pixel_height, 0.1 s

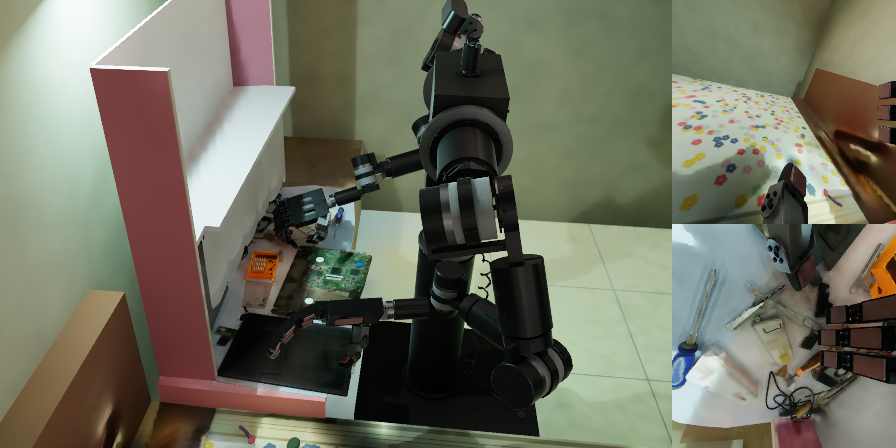R -125 1331 1861, -28 78 -55, -80 12 58, 61, tips -26 90 164, -12 150 175, -28 176 155, -25 196 128. L -8 1139 1069, -53 84 6, 64 36 68, 122, tips -34 -91 164, 70 -223 214, 66 -250 188, 62 -267 155. Camera 1361, 0 56 83, 100 0 0

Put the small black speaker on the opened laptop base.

R301236030500493500499t499500500i500500500m500500500 Lt500500500m500500500r500500500
